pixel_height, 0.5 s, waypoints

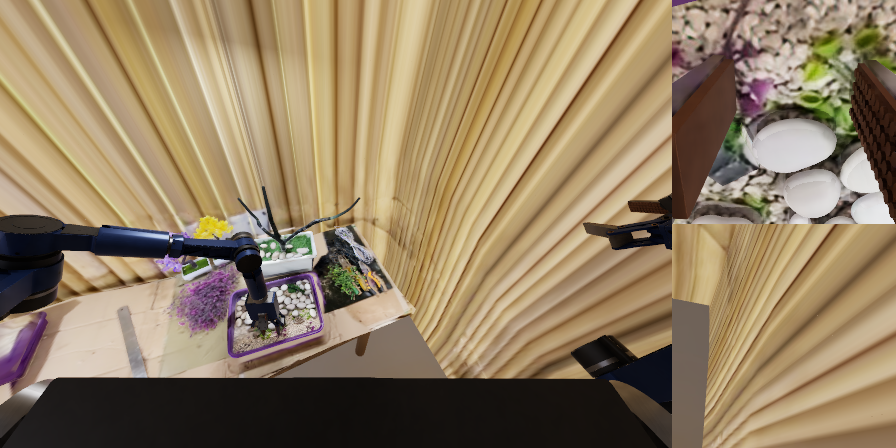R 508 289 311, 0 60 80, 88 -38 28, 75. L -214 794 292, 1 99 -15, -100 0 -5, 41. Base. Camera 844, 0 70 71, 100 0 0

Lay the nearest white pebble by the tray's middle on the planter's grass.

R608217555 L271331046500500500499 B500500500
